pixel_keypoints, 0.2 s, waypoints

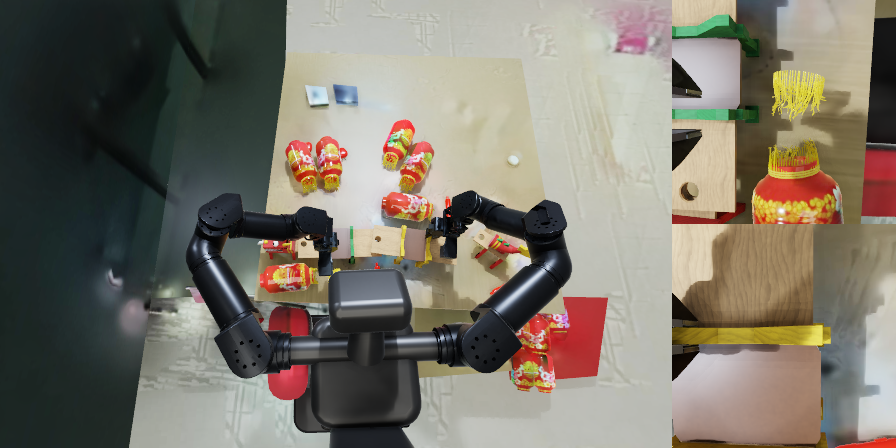R 372 41 1263, -18 29 94, -97 -20 -13, 12. L -34 91 1195, 1 32 95, -100 2 0, 24. Camera 1326, -1 -32 -95

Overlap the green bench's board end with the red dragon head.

R606503507593518505589516507 L490523500484537500499536500
